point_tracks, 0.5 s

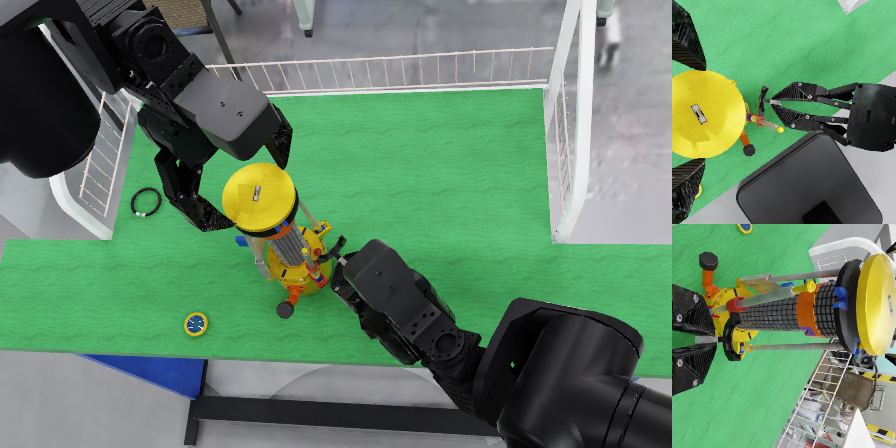R 14 51 793, -42 -33 84, 73 -68 10, 6. L -82 -27 708, 35 50 79, -62 76 -21, 80. Camera 874, -16 -39 -91
0: (396.9, 308.8, 0.691)
1: (339.6, 273.4, 0.791)
2: (355.3, 258.6, 0.794)
10: (205.7, 132.1, 0.612)
11: (231.5, 234.5, 0.697)
12: (290.1, 165.8, 0.718)

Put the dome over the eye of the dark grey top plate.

0: (374.6, 306.2, 0.678)
1: (334.2, 269.8, 0.787)
2: (347.5, 260.2, 0.788)
10: (205.9, 132.3, 0.612)
11: (243.8, 220.3, 0.701)
12: (278.5, 179.6, 0.714)
